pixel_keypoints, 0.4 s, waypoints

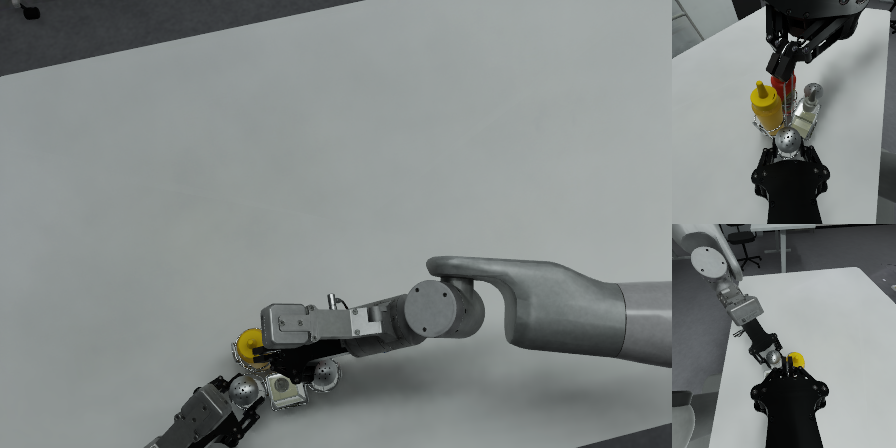R -90 163 847, -82 28 50, -15 -95 28, 3. L -130 238 942, 55 -36 75, 71 67 -20, 38. Camera 1030, 0 -29 -96

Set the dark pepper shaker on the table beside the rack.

R506666500430705501427683499 L332834448410770454387734451
